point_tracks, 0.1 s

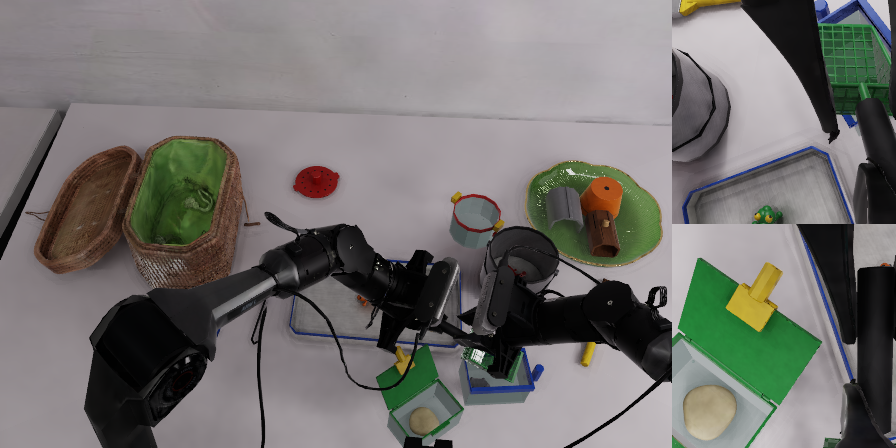R 183 147 913, -64 20 75, 33 -81 49, 28. L 139 137 913, 65 48 59, -40 87 -27, 14. Camera 957, 0 -62 -78
0: (541.3, 321.5, 0.824)
1: (462.8, 344.2, 0.902)
2: (470.6, 314.1, 0.925)
10: (383.6, 285.2, 0.842)
11: (431.2, 332.7, 0.908)
12: (439.9, 310.7, 0.917)

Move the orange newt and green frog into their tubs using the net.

0: (567.0, 325.7, 0.796)
1: (484.0, 347.7, 0.875)
2: (493.6, 317.2, 0.900)
10: (379.6, 275.9, 0.838)
11: (428.7, 319.5, 0.907)
12: (433.3, 306.3, 0.913)
